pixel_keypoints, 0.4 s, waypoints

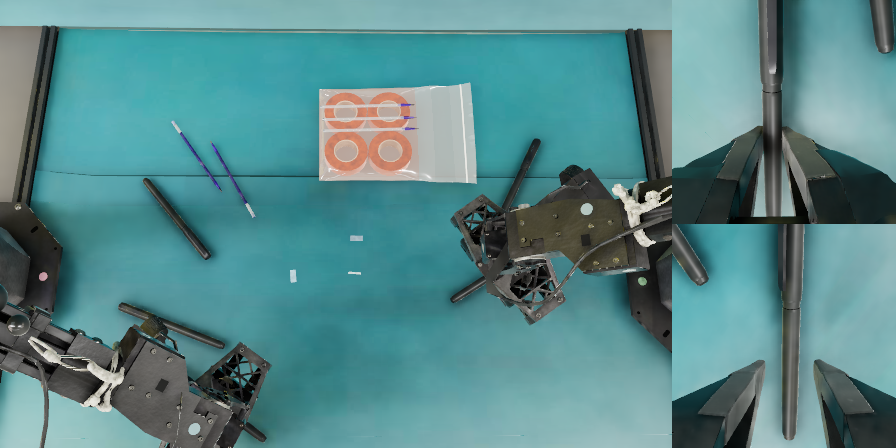R 203 58 786, 12 22 97, 56 79 -25, 26. L -140 220 749, -11 20 97, 58 -79 22, 8. Camera 801, 0 -30 -95

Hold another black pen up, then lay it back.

R675543502649544503673591501 L376784516393745516369794510
